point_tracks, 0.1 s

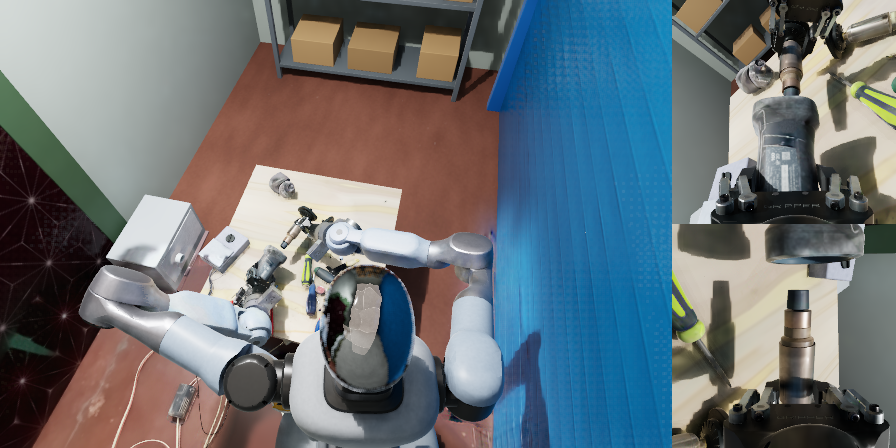R -130 6 1402, -50 -14 85, -60 -65 -46, 35. L -236 148 1321, -6 -43 90, 69 63 35, 63. Camera 1275, -2 -55 -83
0: (314.7, 230.8, 1.300)
1: (304.0, 230.6, 1.415)
2: (294.0, 220.5, 1.390)
10: (260.6, 289.8, 1.214)
11: (273.8, 276.0, 1.336)
12: (254.9, 261.1, 1.307)

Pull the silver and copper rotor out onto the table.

0: (313.2, 229.1, 1.293)
1: (299.2, 225.0, 1.399)
2: (295.5, 221.3, 1.389)
10: (260.6, 289.9, 1.214)
11: (269.3, 272.5, 1.329)
12: (259.6, 264.9, 1.314)
